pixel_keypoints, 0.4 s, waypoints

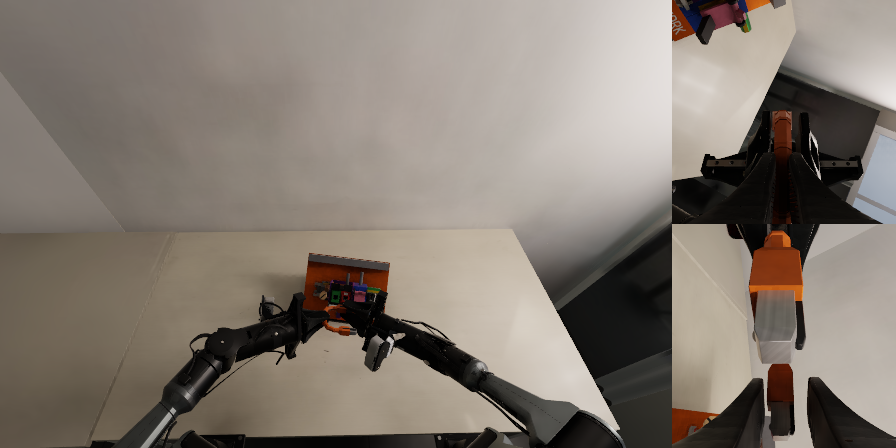R 26 204 695, -88 -32 34, 18 -90 -39, 26. L -32 210 661, 82 -9 57, 17 -90 -39, 9. Camera 926, 2 -67 -74

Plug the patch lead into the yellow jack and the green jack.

R569670489518650492522623487 L436663501487635504485645498
